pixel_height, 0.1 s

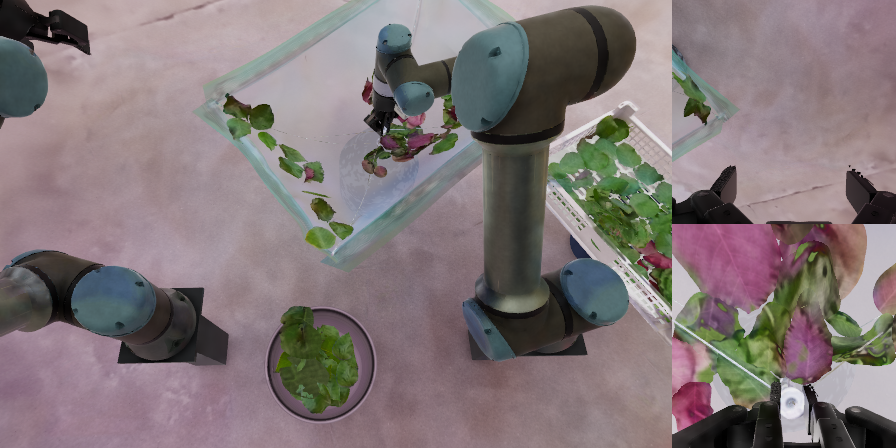R 118 953 735, 0 100 0, -78 0 -63, 20. L -467 496 553, -3 89 46, -100 0 -5, 88. Camera 1299, -1 91 42, 100 1 0

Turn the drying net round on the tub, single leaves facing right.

R383129346500495500480
